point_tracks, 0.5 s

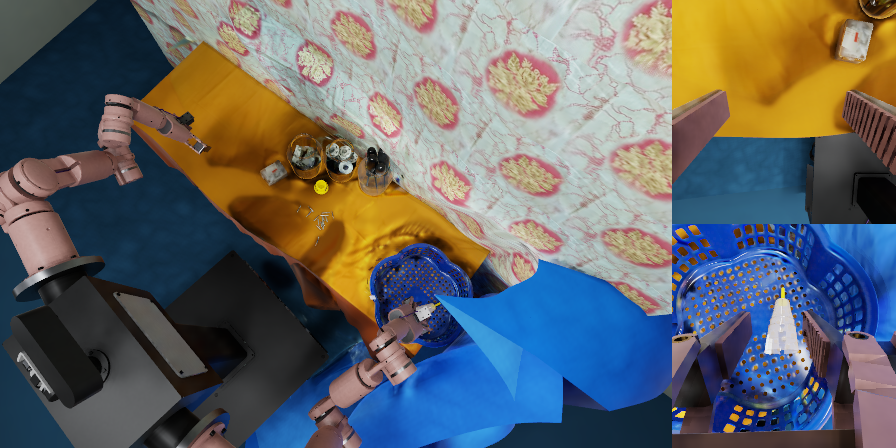R 248 253 1217, 45 -1 89, 46 86 -23, 42. L -405 -250 1258, 23 6 97, 70 69 -21, 81. Camera 1365, 0 -27 -96
0: (409.7, 320.7, 1.110)
1: (416.7, 302.3, 1.224)
2: (427.8, 321.8, 1.209)
10: (175.4, 128.3, 1.141)
11: (210.4, 150.7, 1.247)
12: (188.7, 128.7, 1.268)

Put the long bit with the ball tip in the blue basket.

0: (394.6, 298.4, 1.129)
1: (399.8, 279.1, 1.243)
2: (412.8, 296.2, 1.232)
10: (175.4, 128.4, 1.141)
11: (210.4, 150.7, 1.247)
12: (188.7, 128.7, 1.268)
